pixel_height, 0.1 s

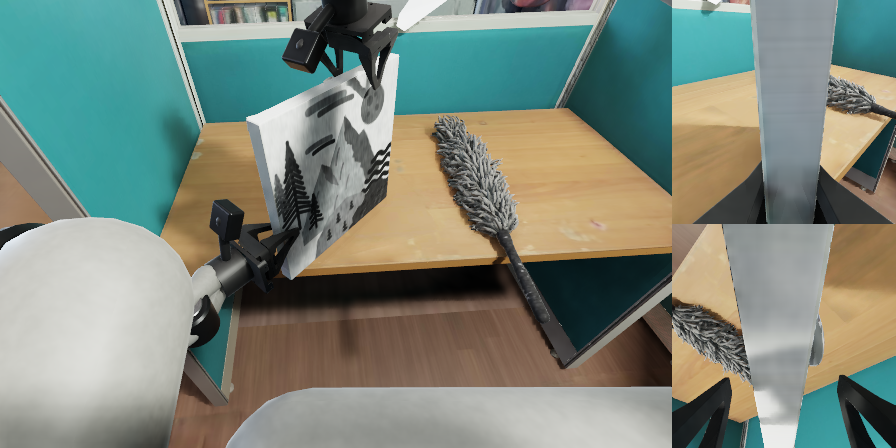R 31 208 514, 20 96 18, -78 4 63, 69. L -79 393 364, 69 0 73, 73 -5 -69, 22. Base. Camera 534, 0 72 69, 100 0 0

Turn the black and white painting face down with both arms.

R357079320500500500498 L288231141500500500478 B500500500
